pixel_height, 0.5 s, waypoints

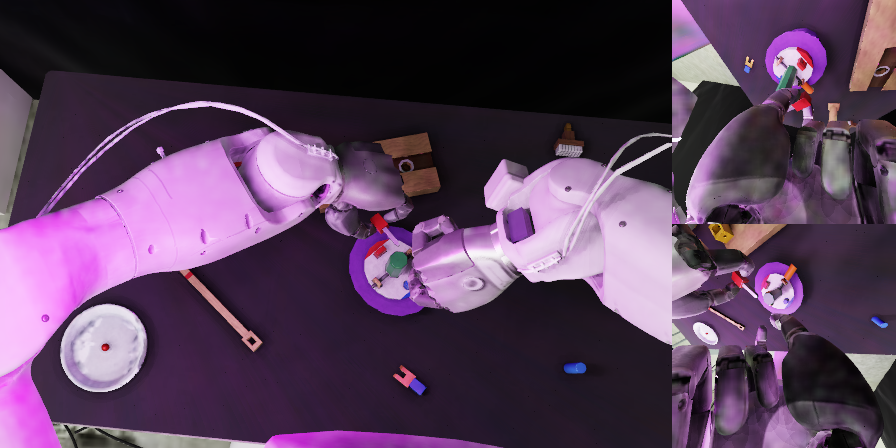R 117 724 141, -26 89 39, 87 4 49, 15, tips -43 -83 196, -40 -104 195, -24 -78 97, -4 -79 90, 16 -86 80. L 62 789 209, 12 98 -17, 81 0 59, 14, tips -40 89 191, -41 111 192, -24 82 99, -5 83 92, 16 87 82. Camera 953, 0 97 26, 100 0 0

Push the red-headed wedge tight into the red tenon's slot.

R428263229500500500502t500499500i500501500 L353222066513495527486m500500500r500500500
